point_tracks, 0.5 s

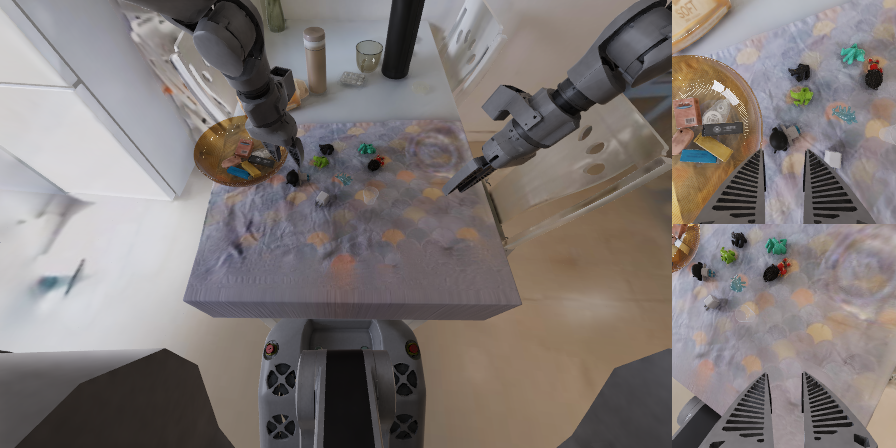R 275 -83 621, -35 45 82, 86 -19 47, 43. L -121 -166 696, 8 30 95, 94 30 -17, 52. Base. Head 0 60. Camera 633, 0 -51 -86
0: (500.4, 152.7, 0.523)
1: (446.8, 189.4, 0.606)
2: (464.8, 185.9, 0.636)
10: (275.4, 129.8, 0.582)
11: (301.8, 163.0, 0.690)
12: (276.2, 155.7, 0.702)
base: (0.000, 0.000, 0.000)
head: (0.000, 1.043)

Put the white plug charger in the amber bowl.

0: (500.4, 152.9, 0.523)
1: (446.5, 189.4, 0.606)
2: (464.9, 185.9, 0.636)
10: (309.9, 157.0, 0.581)
11: (330.1, 190.6, 0.683)
12: (305.6, 179.4, 0.701)
